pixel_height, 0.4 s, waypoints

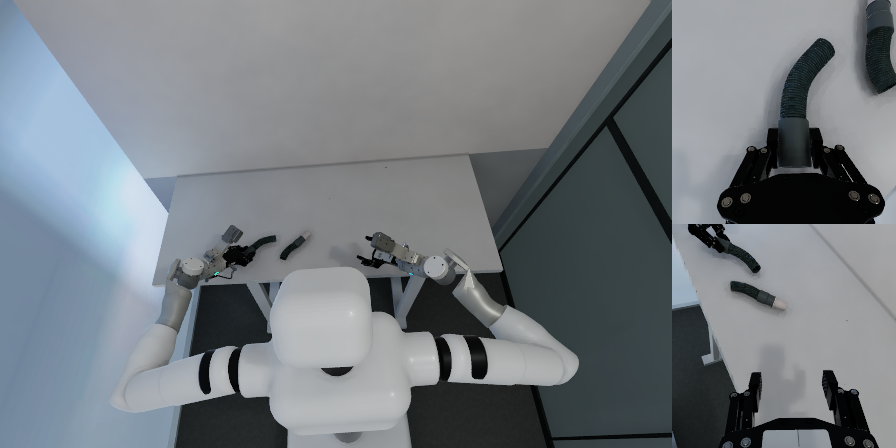R 83 1019 517, -71 49 51, 41 -30 86, 57. L -309 1165 581, 46 65 61, 79 1 -61, 28. Camera 1200, 0 86 51, 100 1 0

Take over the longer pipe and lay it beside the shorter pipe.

R365248180500500500501 L250253021500500499472
